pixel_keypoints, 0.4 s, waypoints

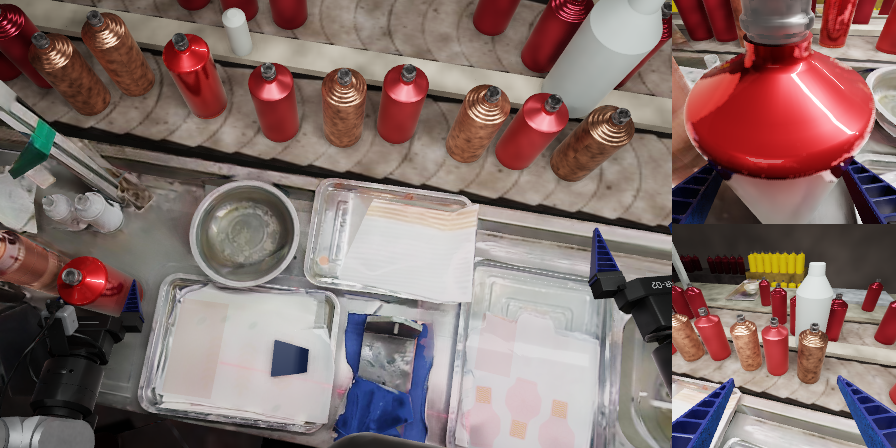R 407 10 689, -8 -85 52, 100 -8 3, 103. L -416 109 914, 0 -80 60, 100 1 0, 102. Camera 981, 0 -29 -96

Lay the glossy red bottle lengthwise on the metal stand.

L245685480302589480230589480
